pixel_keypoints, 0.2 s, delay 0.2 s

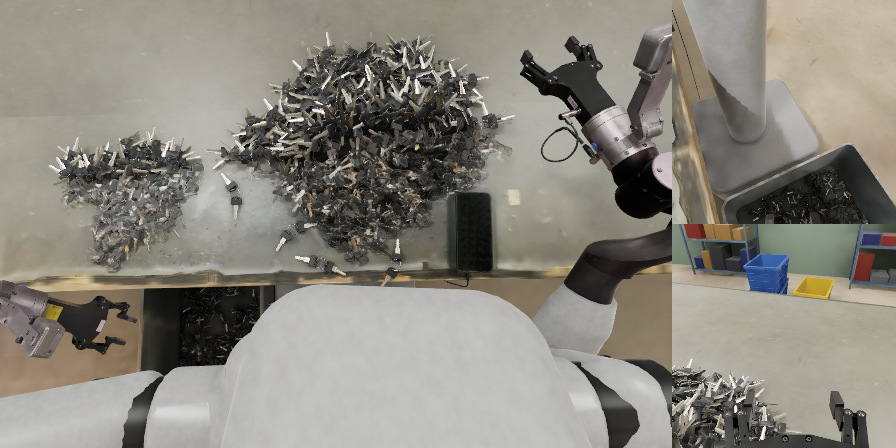R 337 -267 599, -31 -87 39, 95 -31 7, 71. L -396 194 705, 58 42 70, -37 90 -23, 36. Camera 788, 0 -15 -99

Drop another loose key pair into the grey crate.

L219627500280677501297630500
